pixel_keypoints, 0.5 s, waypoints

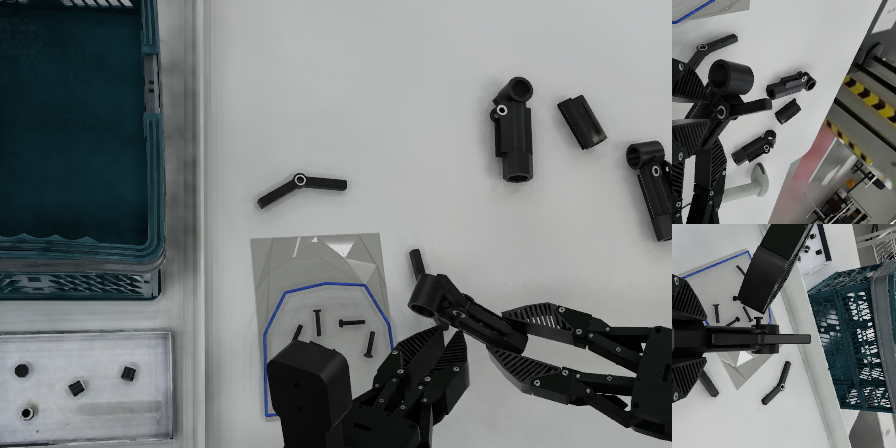R 158 106 810, -88 -22 43, 39 -84 38, 30. L 95 107 768, 52 -49 69, 84 16 -52, 14. Camera 846, 24 -27 -93

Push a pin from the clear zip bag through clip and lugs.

R805727501668684508675655494 L550803506626675512605668502
